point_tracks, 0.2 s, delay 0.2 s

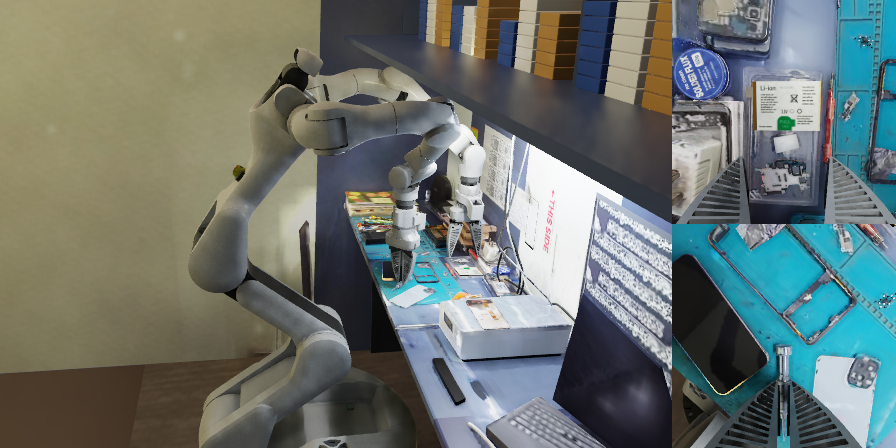R 206 172 1987, 0 94 34, 78 21 -59, 8. L 422 94 2128, -1 94 35, -99 5 -15, 84. Base. Camera 867, 0 -94 -34
0: (403.8, 243.6, 1.946)
1: (398.6, 278.5, 1.995)
2: (406.3, 280.9, 1.978)
10: (466.2, 218.4, 2.086)
11: (448.2, 253.3, 2.120)
12: (478.4, 251.6, 2.136)
base: (0.000, 0.000, 0.000)

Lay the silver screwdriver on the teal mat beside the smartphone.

0: (403.4, 243.8, 1.945)
1: (396.4, 278.0, 1.999)
2: (407.8, 281.6, 1.974)
10: (466.2, 218.4, 2.086)
11: (448.2, 253.3, 2.120)
12: (478.3, 251.6, 2.136)
